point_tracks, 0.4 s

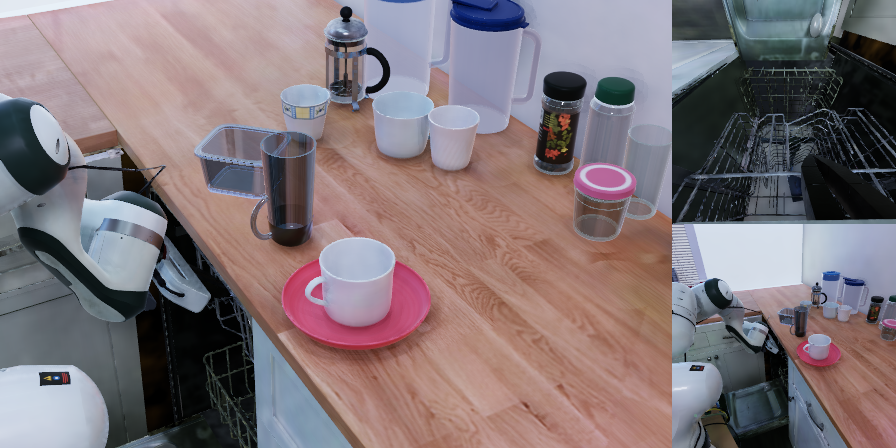R -195 113 1619, 64 37 67, -49 -48 73, 0. Camera 798, 0 -83 -55
0: (167.5, 266.7, 1.539)
1: (223.5, 294.0, 1.612)
2: (218.8, 287.8, 1.627)

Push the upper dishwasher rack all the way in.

0: (160.0, 268.1, 1.532)
1: (221.4, 301.8, 1.591)
2: (207.3, 283.1, 1.635)
